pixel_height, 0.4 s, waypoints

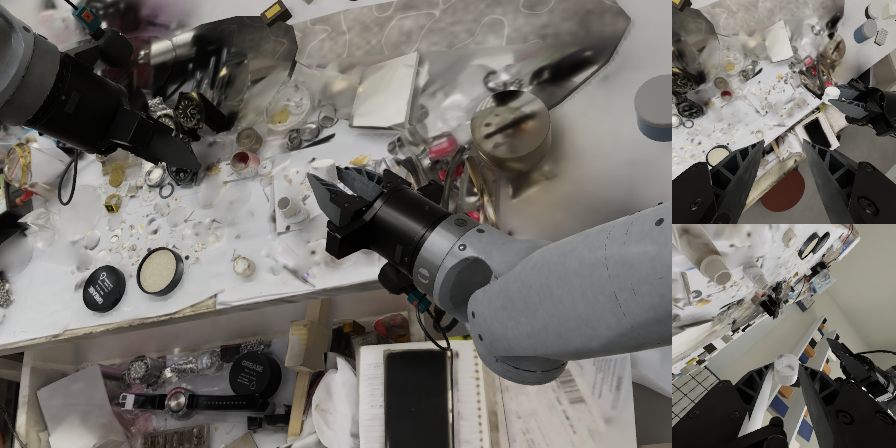R -259 570 323, -76 1 65, -50 -66 -56, 25. L -387 501 329, 25 97 -3, 83 -23 -51, 43. Camera 725, -37 84 40, 92 40 0

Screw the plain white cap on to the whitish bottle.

R249186161567491462494 L208165208488507503499
